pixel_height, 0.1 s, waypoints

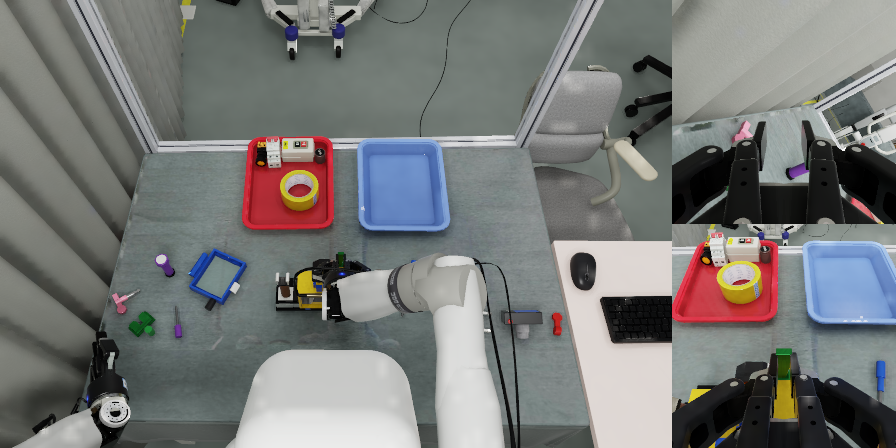R 14 1090 523, 0 62 79, 100 0 1, 14. L -520 1127 341, -42 25 87, 46 -77 44, 31. Camera 1292, 0 87 49, 100 0 0

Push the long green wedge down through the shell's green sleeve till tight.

R340261194502500500486 L100341165500500500499
